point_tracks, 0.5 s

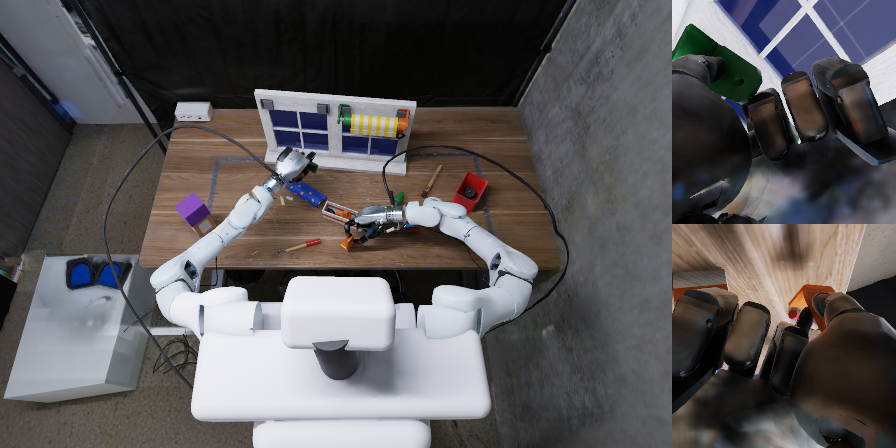R 56 56 1367, -45 75 49, 67 64 -37, 4, tips -16 -154 238, -18 -166 238, -5 -142 145, 20 -138 143, 37 -147 131. L -87 -216 1404, 33 -23 91, 24 -91 -32, 4, tips -37 159 225, -38 173 223, -20 155 132, 0 156 130, 15 166 116. Camera 1308, -2 -46 -89
0: (369.4, 213.7, 1.308)
1: (349.9, 238.1, 1.372)
2: (354.7, 242.7, 1.363)
3: (-0.016, -0.154, 0.238)
4: (-0.018, -0.166, 0.238)
5: (-0.005, -0.142, 0.145)
6: (0.020, -0.138, 0.143)
7: (0.037, -0.147, 0.131)
10: (296.9, 166.0, 1.294)
11: (312.0, 159.2, 1.400)
12: (310.4, 165.8, 1.408)
13: (-0.037, 0.159, 0.225)
14: (-0.038, 0.173, 0.223)
15: (-0.020, 0.155, 0.132)
16: (0.000, 0.156, 0.130)
17: (0.015, 0.166, 0.116)

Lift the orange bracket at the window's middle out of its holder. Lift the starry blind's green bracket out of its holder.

0: (368.1, 221.4, 1.339)
1: (349.5, 245.8, 1.399)
2: (353.4, 249.6, 1.391)
4: (-0.018, -0.167, 0.239)
6: (0.021, -0.138, 0.143)
10: (297.3, 173.9, 1.312)
11: (311.6, 169.5, 1.421)
12: (309.9, 174.8, 1.427)
14: (-0.038, 0.174, 0.223)
